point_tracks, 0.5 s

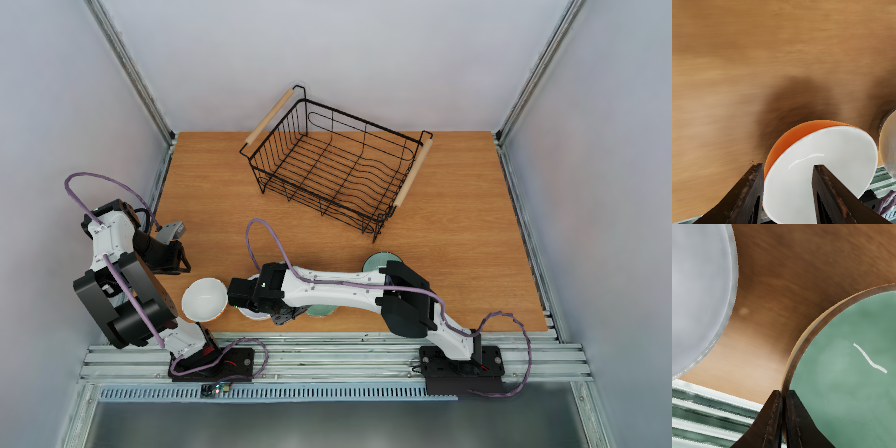R -95 196 903, 10 26 96, 87 -50 4, 3. L -386 114 921, 30 47 83, 95 -15 -26, 28. Camera 962, 0 -50 -86
0: (285.7, 301.1, 0.788)
1: (293.2, 306.2, 0.903)
2: (301.3, 301.5, 0.903)
10: (147.1, 249.6, 0.822)
11: (190.1, 268.2, 0.915)
12: (174.1, 270.5, 0.928)

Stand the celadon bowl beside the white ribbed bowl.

0: (284.7, 305.6, 0.798)
1: (292.2, 308.9, 0.914)
2: (299.1, 304.6, 0.914)
10: (147.0, 249.5, 0.822)
11: (190.0, 268.1, 0.915)
12: (174.0, 270.4, 0.927)
